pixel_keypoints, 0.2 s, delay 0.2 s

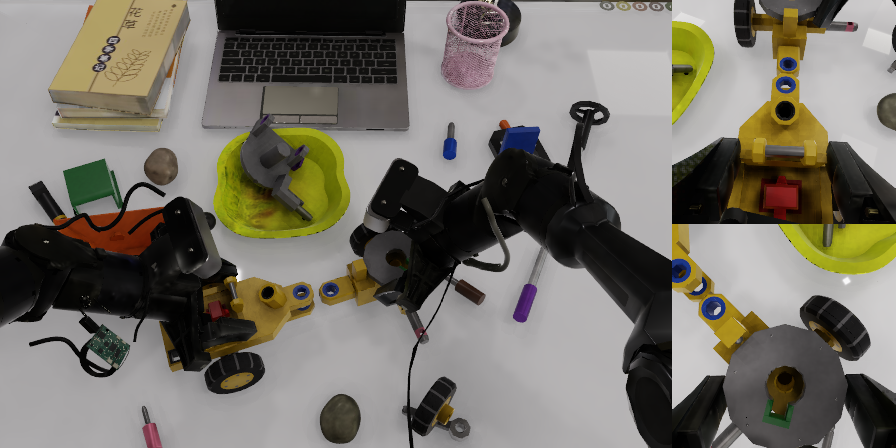R 75 43 768, -43 34 84, 43 -74 52, 74. L -110 81 722, 67 19 71, 34 78 -53, 54. Camera 726, 0 -56 -83

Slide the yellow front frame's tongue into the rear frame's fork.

R625505499554584514571530486 L297592500405655503389576498
